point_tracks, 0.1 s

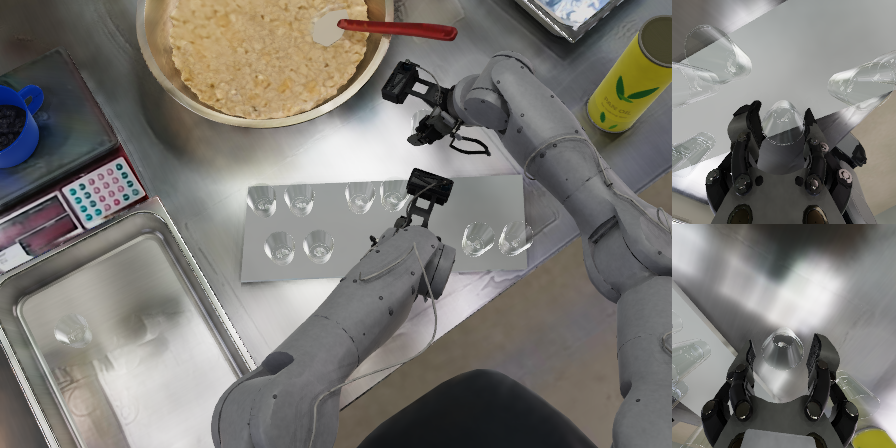R 158 -183 1263, -38 8 92, 50 -82 27, 76. L 144 29 1182, 15 -10 98, 94 32 -11, 53. Camera 1194, 0 -31 -95
0: (457.3, 109.1, 1.152)
1: (409.9, 144.8, 1.250)
2: (434.1, 103.8, 1.276)
10: (417.4, 250.7, 1.064)
11: (440.2, 247.8, 1.177)
12: (399.9, 234.0, 1.186)

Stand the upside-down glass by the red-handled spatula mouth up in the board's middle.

0: (457.1, 108.9, 1.153)
1: (415.4, 136.2, 1.257)
2: (429.5, 112.3, 1.271)
10: (418.0, 250.5, 1.063)
11: (446.6, 250.2, 1.177)
12: (393.6, 232.0, 1.187)
